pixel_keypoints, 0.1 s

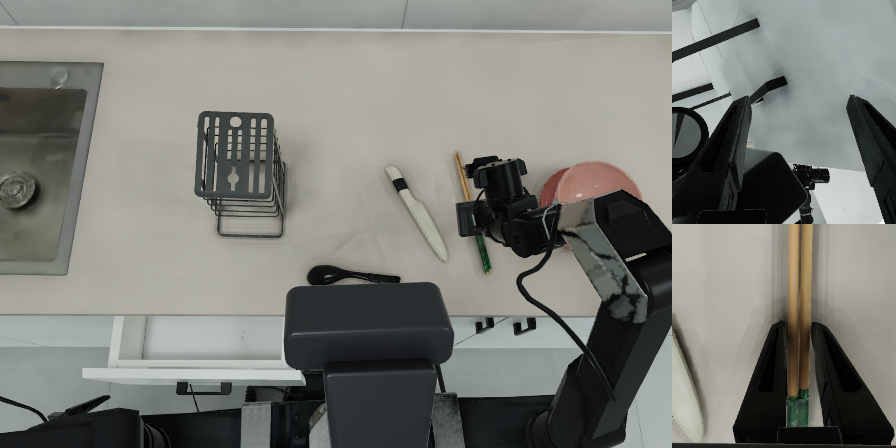R 250 -19 982, -8 -13 99, 99 -15 6, 12. L -406 343 972, 59 -32 74, -38 -92 -9, 56. Camera 939, 1 -33 -94

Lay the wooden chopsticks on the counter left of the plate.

R662499502633488502643486502 L208849500
